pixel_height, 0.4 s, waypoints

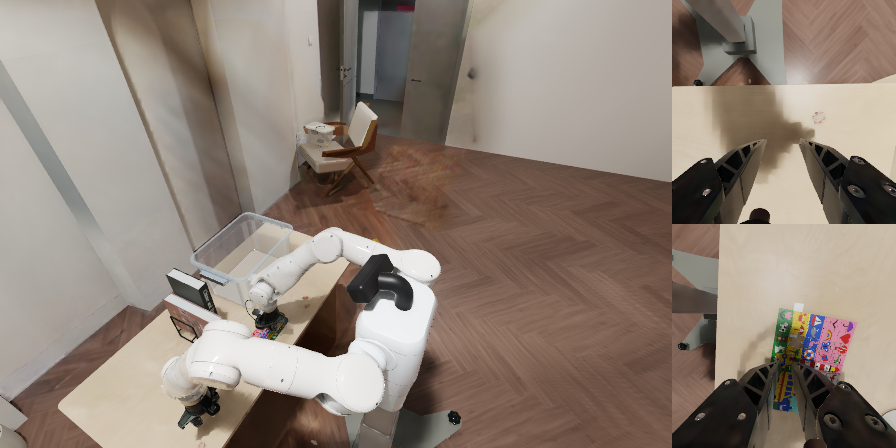R -257 1137 763, 1 100 0, -95 1 31, 18. L -409 1097 432, 0 100 0, -47 0 -88, 39. Camera 1169, 0 61 79, 100 0 0

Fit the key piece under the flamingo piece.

R269333024500514500496 L207414072500500500501
